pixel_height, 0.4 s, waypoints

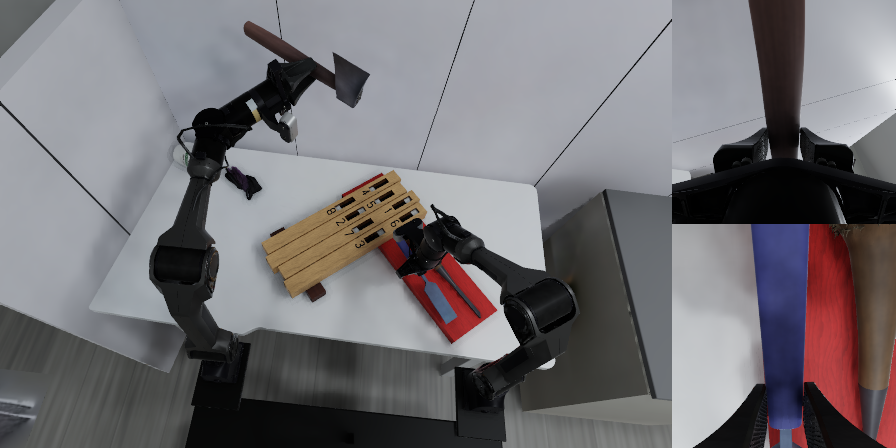R 235 985 391, -3 100 5, 86 0 52, 20. L -38 569 629, 80 -14 58, 3 -96 -28, 34. Camera 1089, 2 89 46, 100 -2 0

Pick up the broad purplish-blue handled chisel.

R395223207539554557480 L310072520500500500466
